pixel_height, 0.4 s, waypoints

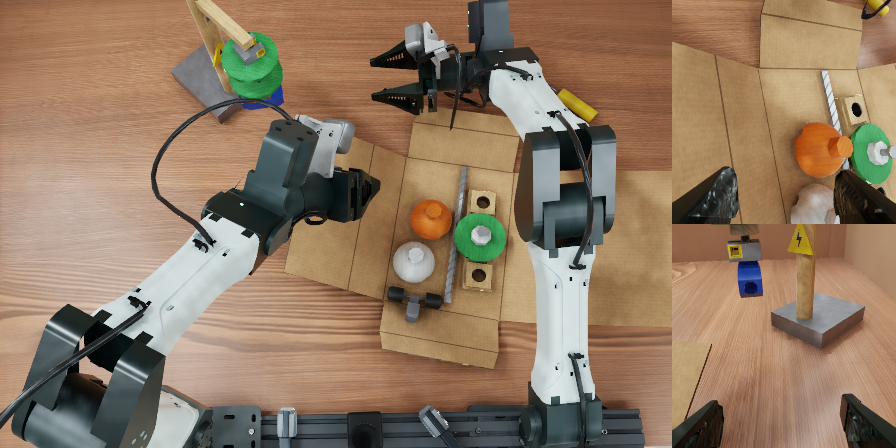R 30 788 504, -99 11 -1, -1 0 100, 59. L -3 762 317, 62 67 42, 79 -49 -37, 42. Camera 890, -4 95 32, 100 5 0

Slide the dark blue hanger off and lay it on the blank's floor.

R309092111500481500493 L296163146487489456501
